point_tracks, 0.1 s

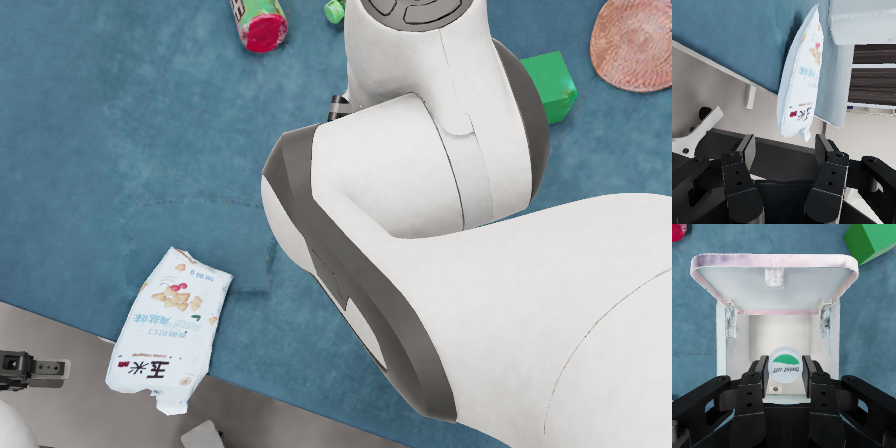R 62 -81 721, 5 18 98, 98 19 -8, 29. L -326 173 809, 90 13 41, 43 -34 -84, 55. Camera 860, 0 -36 -93
0: (401.8, 105.1, 0.603)
1: (373.3, 140.7, 0.723)
2: (420.5, 149.5, 0.719)
10: (-65.6, 369.3, 0.760)
11: (55.9, 368.5, 0.777)
12: (50.2, 379.0, 0.840)

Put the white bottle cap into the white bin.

0: (398.1, 103.6, 0.601)
1: (374.4, 137.5, 0.721)
2: (411.8, 145.7, 0.718)
10: (-55.7, 374.5, 0.783)
11: (58.5, 367.4, 0.788)
12: (60.7, 377.7, 0.854)
